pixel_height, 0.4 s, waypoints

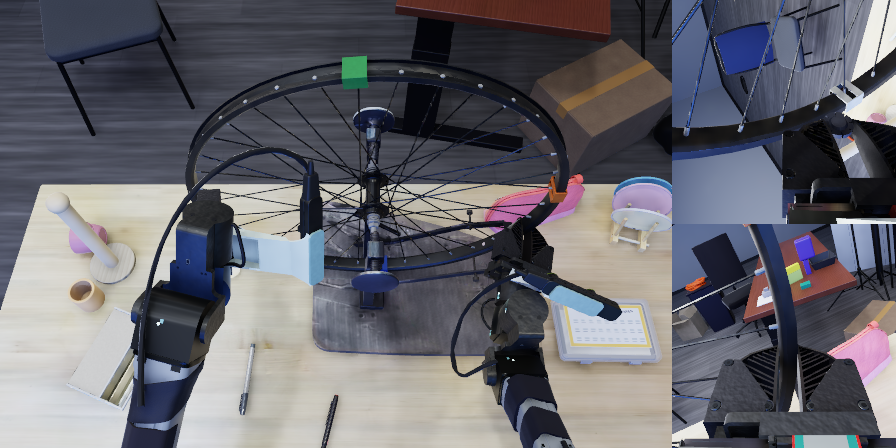R 305 836 451, 28 -4 96, 91 33 -25, 17. L -205 708 411, -18 51 84, -2 85 -52, 28. Camera 1117, -2 88 48, 100 3 0

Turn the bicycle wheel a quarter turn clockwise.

R521229269501503507496 L211211408500499500494
